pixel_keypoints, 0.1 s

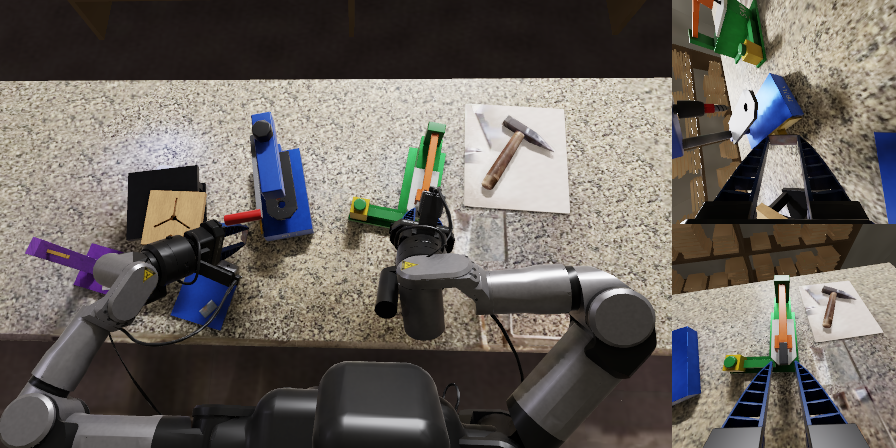R 181 -18 937, 18 -48 86, 98 19 -10, 31. L -221 28 1030, 61 -24 76, -27 84 47, 39. Camera 1083, -4 -28 -96

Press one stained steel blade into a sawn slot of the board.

R585532500572484500599491500 L352532496399517483396487488
